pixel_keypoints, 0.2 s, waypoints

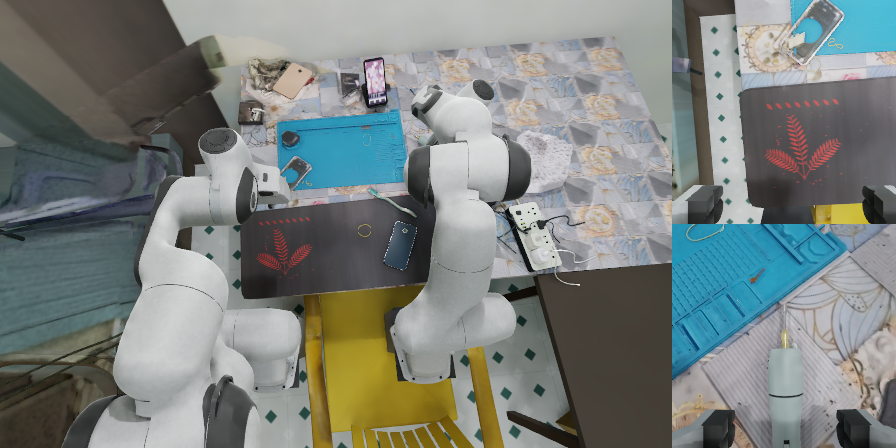R 346 -305 1188, -18 19 96, 57 -78 26, 57. L -214 -49 886, 0 37 93, 100 -3 1, 78. Camera 1106, -2 -33 -95

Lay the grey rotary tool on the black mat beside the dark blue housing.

R613344512591383510603357512
